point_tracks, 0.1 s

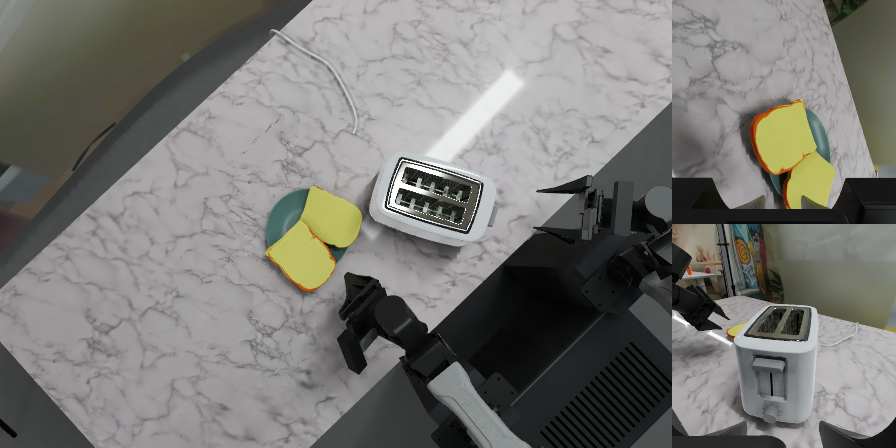R 396 -27 1176, -98 -10 16, 11 -99 6, 68. L 32 116 1211, -73 -29 62, -24 -73 -64, 35. Camera 1320, -1 -6 -100
0: (606.9, 216.1, 1.157)
1: (539.3, 232.6, 1.173)
2: (543.5, 187.4, 1.178)
10: (400.4, 305.5, 1.137)
11: (349.2, 273.3, 1.194)
12: (355.4, 291.8, 1.229)

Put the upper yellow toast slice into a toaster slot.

0: (606.9, 216.1, 1.157)
1: (539.3, 232.6, 1.173)
2: (543.4, 187.4, 1.178)
10: (400.0, 304.8, 1.144)
11: (347.2, 273.9, 1.196)
12: (354.2, 291.6, 1.234)
